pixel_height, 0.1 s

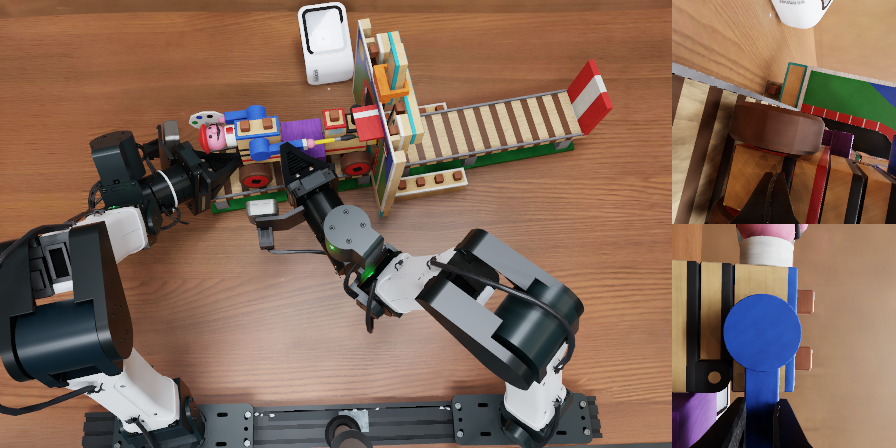R -62 736 352, -50 0 87, 1 -100 0, 13. L -151 803 368, 77 33 55, 19 -94 29, 0. Camera 910, 1 95 31, 100 -1 0

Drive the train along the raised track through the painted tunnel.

R285154168498499501493 L236161110501502498500
